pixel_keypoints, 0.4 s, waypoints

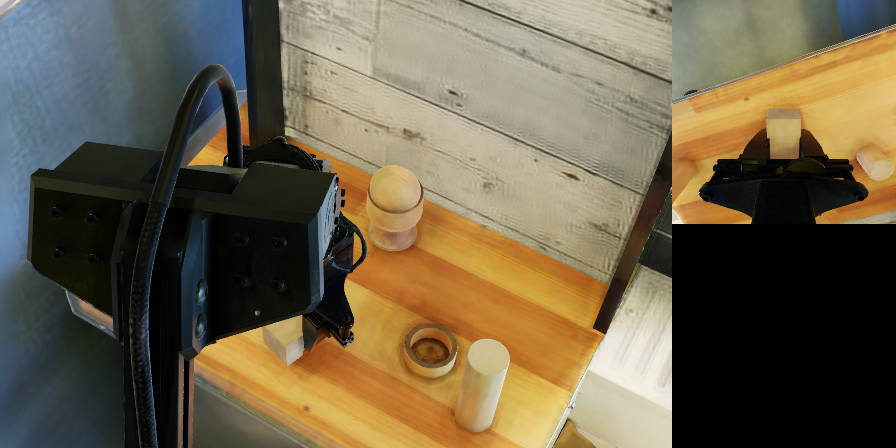R -24 72 746, -1 60 80, -65 -61 46, 29. Camera 681, 0 -60 -80

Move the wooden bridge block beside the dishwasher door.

R458516511471667518456640501
